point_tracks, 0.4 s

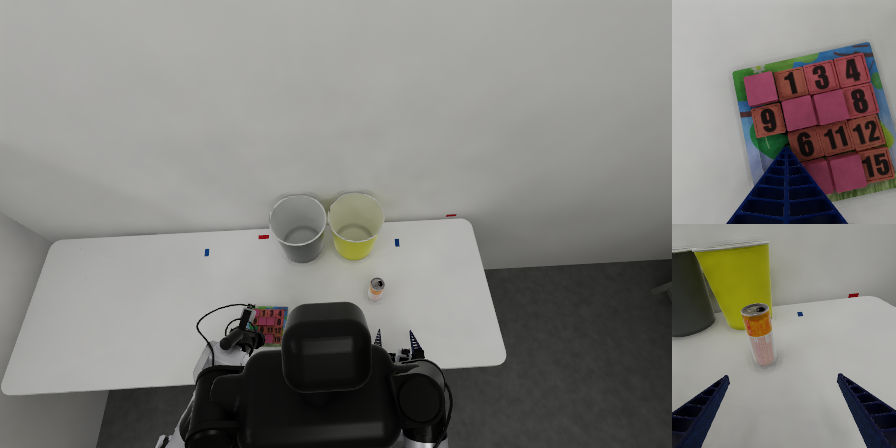R 199 364 1179, 1 -78 63, 100 4 5, 103. L -297 394 1299, 11 -2 99, 98 19 -11, 0. Camera 1346, -1 -47 -88
0: (399.0, 369.4, 1.104)
1: (376.9, 331.8, 1.177)
2: (413.3, 332.9, 1.182)
10: (243.7, 342.2, 1.180)
11: (258.4, 331.2, 1.298)
12: (253.2, 330.0, 1.300)

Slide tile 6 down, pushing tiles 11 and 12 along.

10: (243.4, 341.0, 1.173)
11: (258.3, 329.9, 1.291)
12: (253.1, 328.7, 1.293)
